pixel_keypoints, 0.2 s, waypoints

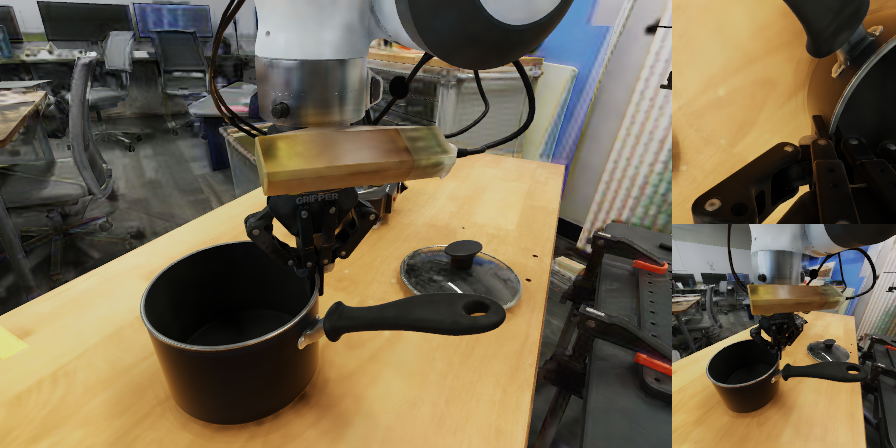R -23 61 407, -2 89 46, -95 13 -28, 4. Camera 331, 1 -89 -45

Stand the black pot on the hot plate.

R482317587490479576475485572
